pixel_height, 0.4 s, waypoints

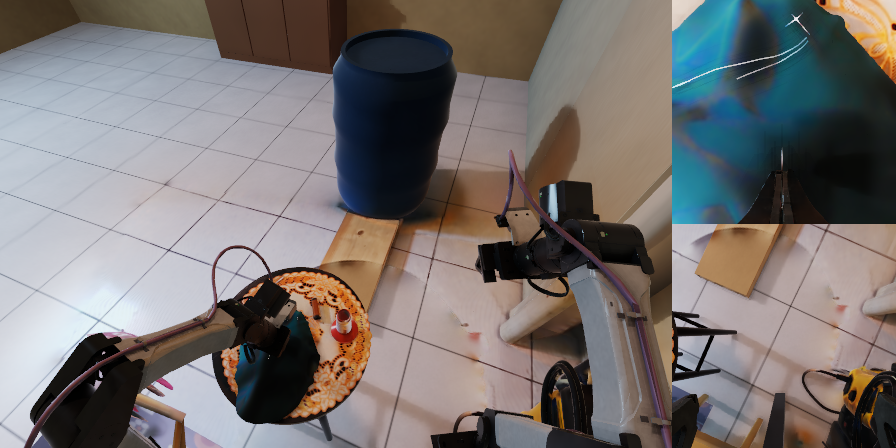R 313 544 359, -4 88 47, 100 1 7, 90. L -176 802 313, 11 97 22, 91 -1 -41, 0. Camera 858, -2 75 66, 100 3 0

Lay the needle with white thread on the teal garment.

R503264313 L277341049501499502499
